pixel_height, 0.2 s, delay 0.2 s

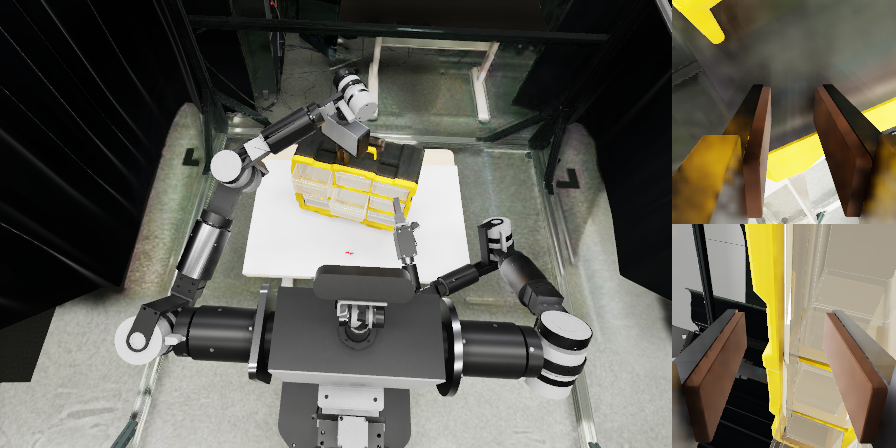R 179 932 553, -17 -31 94, 10 94 33, 31. L 24 884 679, 0 100 0, 73 0 -68, 17. Camera 1209, 0 89 46, 100 0 0

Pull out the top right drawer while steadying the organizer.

R395199281500500500498 L343159325
